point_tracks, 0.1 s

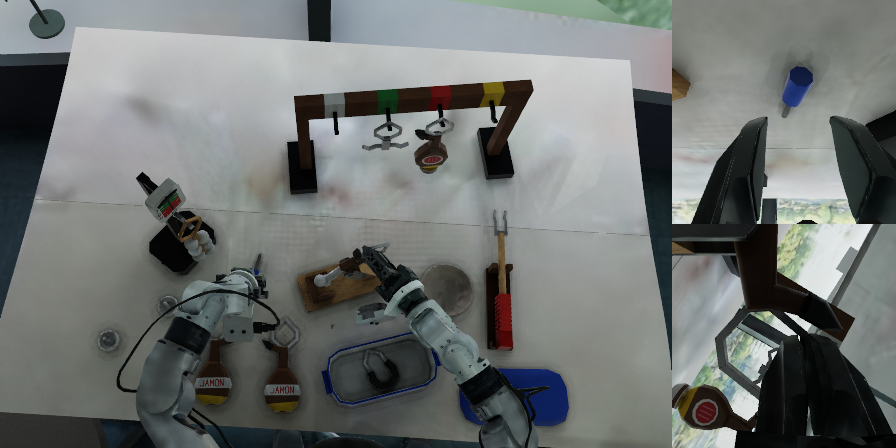R 56 47 1041, -57 -68 46, -48 -19 -86, 5. L -158 101 1117, 2 -6 100, -100 -6 1, 36. Camera 1132, 1 -37 -93
0: (413.6, 304.2, 0.985)
1: (372.4, 252.7, 1.051)
2: (365.9, 250.4, 1.030)
10: (237.5, 291.0, 0.997)
11: (233.9, 278.6, 1.117)
12: (264.4, 280.5, 1.117)

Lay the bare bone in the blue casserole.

0: (414.8, 302.4, 0.975)
1: (372.1, 250.1, 1.038)
2: (367.1, 248.3, 1.021)
10: (237.6, 291.0, 0.997)
11: (233.9, 278.7, 1.117)
12: (264.6, 280.5, 1.117)
